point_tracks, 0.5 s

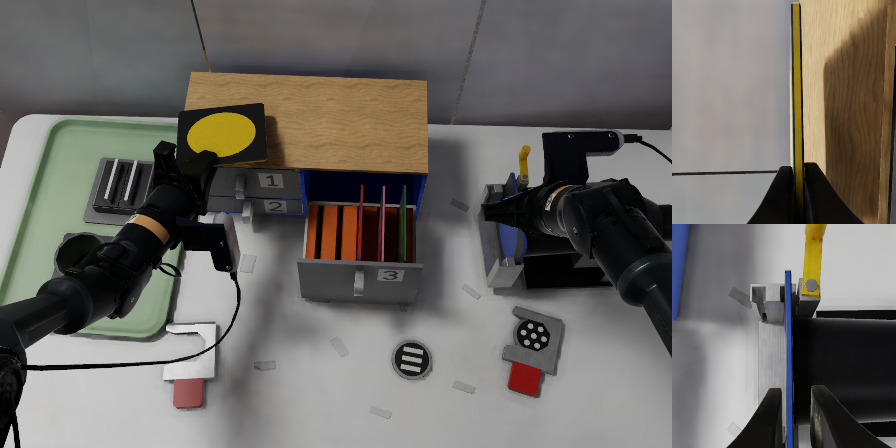R 253 -22 867, -2 -6 100, 100 -3 2, 12. L -166 -82 880, 40 -69 60, 4 67 74, 4. Camera 956, 0 -45 -90
0: (567.0, 210.5, 0.747)
1: (520.8, 207.4, 0.867)
2: (545.6, 206.6, 0.867)
10: (158.0, 225.0, 0.808)
11: (210.7, 168.0, 0.889)
12: (207.5, 154.5, 0.871)

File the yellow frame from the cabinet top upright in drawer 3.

0: (567.1, 210.5, 0.747)
1: (521.2, 207.4, 0.867)
2: (545.3, 206.6, 0.867)
10: (174.7, 206.9, 0.730)
11: (231.7, 169.6, 0.830)
12: (225.2, 154.9, 0.823)
